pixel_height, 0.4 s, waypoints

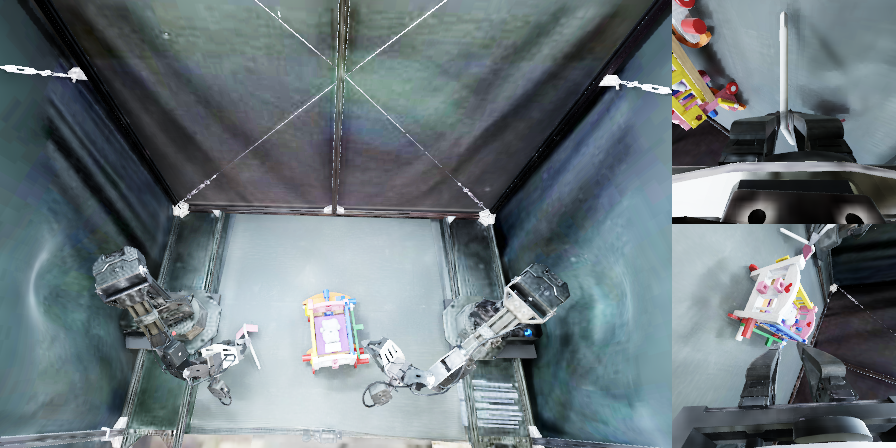R 113 1043 167, -64 63 43, -43 -76 49, 22. L -247 1145 198, 55 72 43, -81 58 7, 7. Camera 1215, 2 88 47, 100 -2 0

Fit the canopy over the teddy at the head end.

R367347172500500500501 L256350136514511500493
